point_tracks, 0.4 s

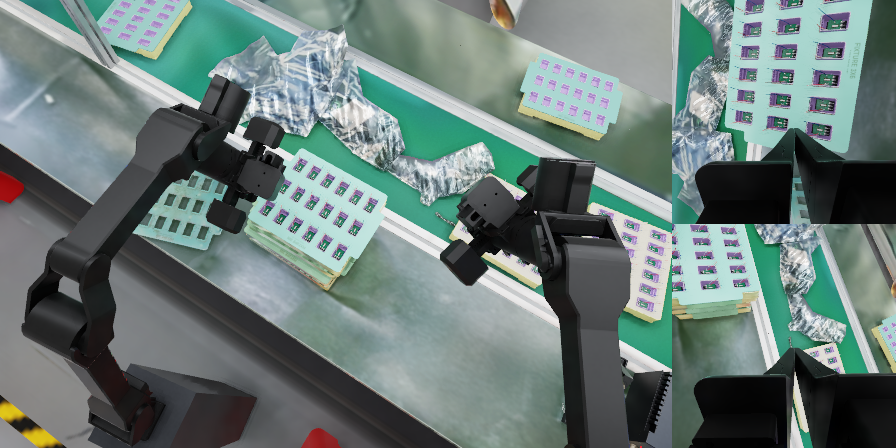R 215 -13 667, -22 -23 95, 71 -70 -1, 0. L -119 -64 758, 39 22 89, -41 91 -4, 0. Camera 855, 2 -39 -92
0: (523.5, 235.4, 0.554)
1: (470.2, 219.9, 0.667)
2: (479.4, 210.8, 0.667)
10: (225.8, 164.2, 0.651)
11: (265.9, 192.6, 0.757)
12: (270.6, 182.2, 0.758)

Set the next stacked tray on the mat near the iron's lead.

0: (521.9, 235.7, 0.553)
1: (468.8, 220.1, 0.667)
2: (478.0, 211.0, 0.667)
10: (200.2, 171.9, 0.674)
11: (241.5, 203.4, 0.777)
12: (247.7, 194.2, 0.778)
